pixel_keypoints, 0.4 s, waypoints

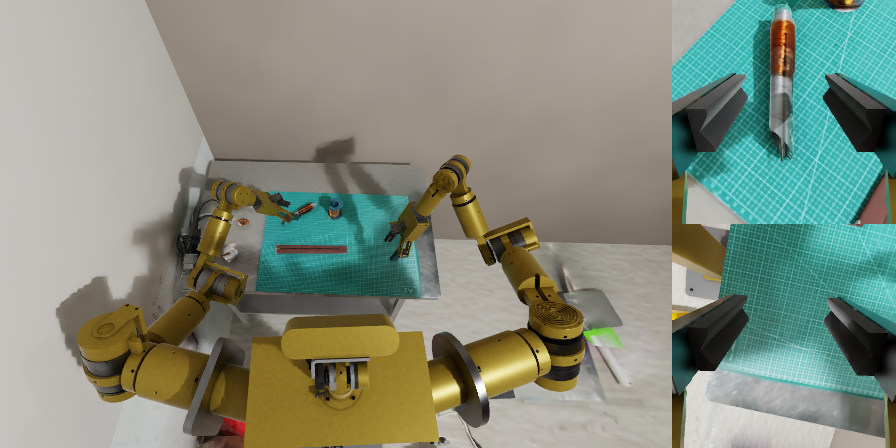R 188 87 1225, -25 53 81, -17 -85 50, 61. L -172 -52 1410, 47 13 87, 57 71 -42, 60. Camera 1252, 0 -51 -86

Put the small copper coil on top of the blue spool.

R568511500557555498551521502 L405485504432493510416475506
